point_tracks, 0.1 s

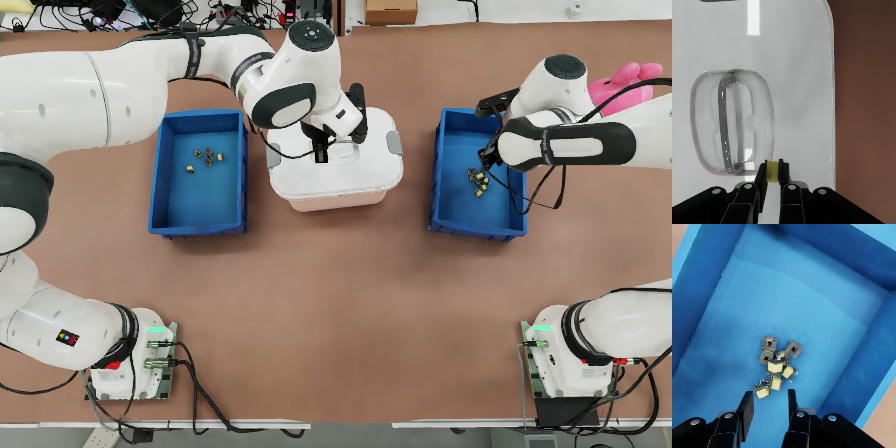R 404 -156 1034, 1 35 94, 93 -34 12, 33. L -34 -161 929, 1 35 94, 6 93 -35, 15. Camera 1040, -1 -35 -94
0: (511.7, 138.2, 0.922)
1: (483.8, 167.0, 1.031)
2: (502.0, 160.3, 1.037)
10: (318.9, 124.2, 0.817)
11: (321.8, 161.1, 0.923)
12: (321.0, 147.8, 0.936)

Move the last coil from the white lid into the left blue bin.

0: (511.8, 138.1, 0.921)
1: (483.9, 166.9, 1.031)
2: (502.0, 160.3, 1.037)
10: (271.7, 126.0, 0.821)
11: (279.8, 159.8, 0.930)
12: (279.8, 152.3, 0.937)
